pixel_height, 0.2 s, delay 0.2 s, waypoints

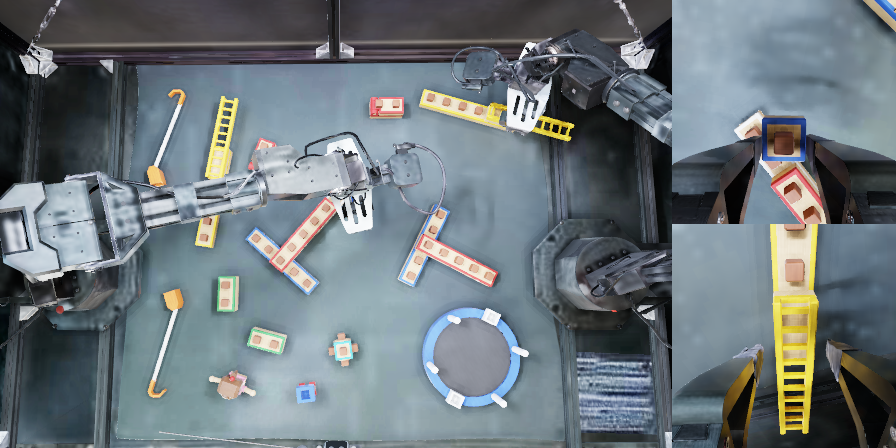R 313 796 300, 1 100 -1, 28 0 96, 44. L 29 787 143, 20 98 6, 22 1 -97, 30. Camera 853, -1 99 11, 100 1 0

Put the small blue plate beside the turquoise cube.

R509110058499500499501 L369228069499524500470
